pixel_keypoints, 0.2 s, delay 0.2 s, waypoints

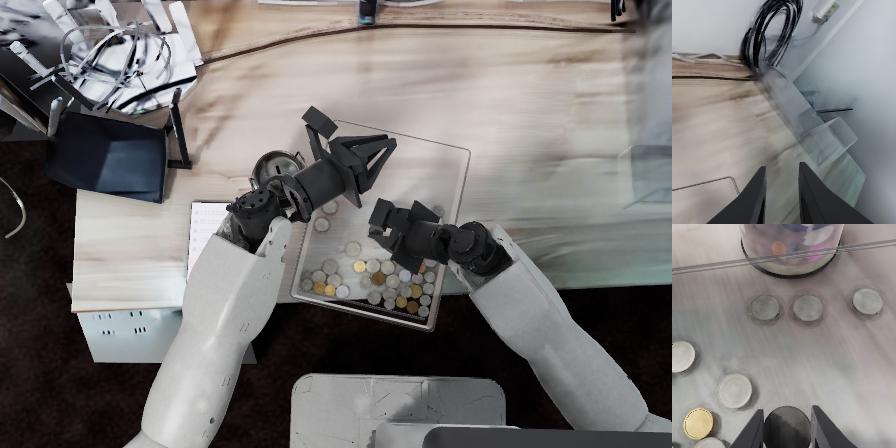R 69 11 1207, -66 -13 74, 39 -90 19, 24. L 70 -114 1027, 82 -51 27, 53 48 -70, 18. Camera 1244, 0 -19 -98

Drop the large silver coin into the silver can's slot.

R628504481563500476569467471 L484442504562391503544373506
